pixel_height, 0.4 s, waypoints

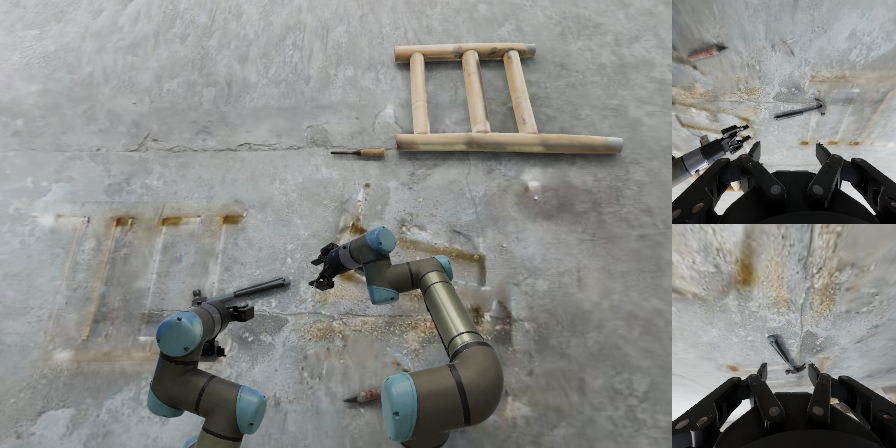R -158 1336 593, -67 74 4, -10 -4 -99, 67. L -337 1100 401, 1 88 48, -100 1 2, 87. Camera 1530, -6 87 50, 100 7 0

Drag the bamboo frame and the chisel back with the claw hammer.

R284269134504466505501
